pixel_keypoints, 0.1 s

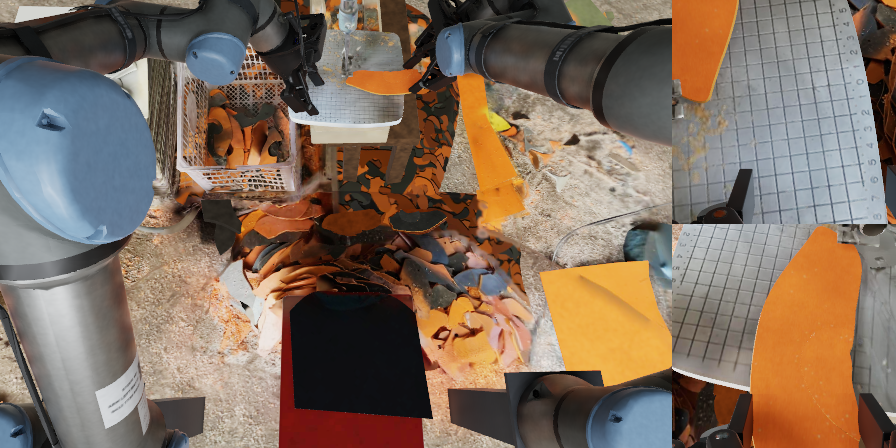R 161 -313 909, -59 36 73, -14 -93 34, 57. L -40 -260 876, 42 38 83, -14 93 -35, 68. Camera 758, 1 -35 -94

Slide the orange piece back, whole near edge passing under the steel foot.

R616235494575310498569272493 L445253506476336500483288497
